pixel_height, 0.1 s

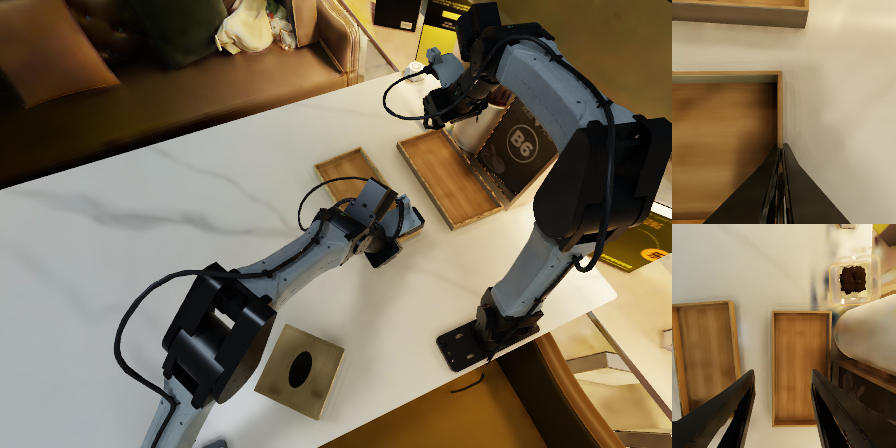R 215 537 544, -15 92 36, 91 -1 40, 54. L 118 690 328, 50 82 26, 46 0 -89, 5. Camera 710, 0 88 48, 100 0 0

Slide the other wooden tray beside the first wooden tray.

R439119174500500500501 L407245020494507500495
